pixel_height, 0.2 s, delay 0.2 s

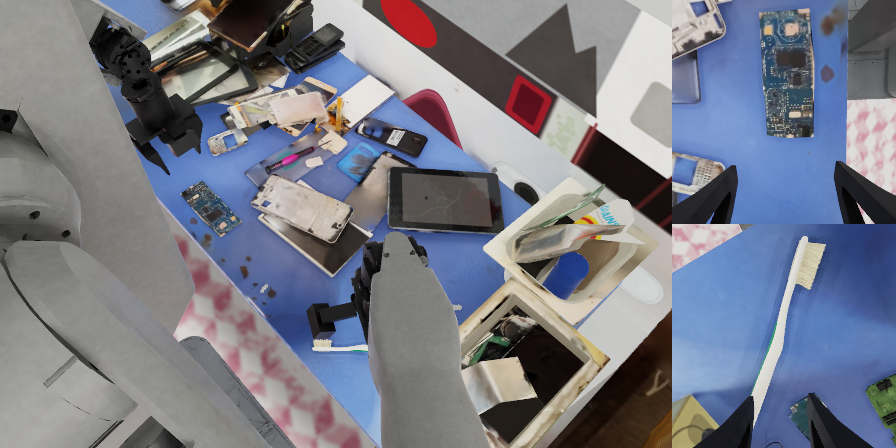R 66 882 345, -4 100 -2, -26 1 97, 34. L -259 854 643, 22 96 -17, -77 6 -63, 61. Camera 939, 0 86 52, 100 0 0

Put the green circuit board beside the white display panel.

R379281060503455497518 L167135116501499500501
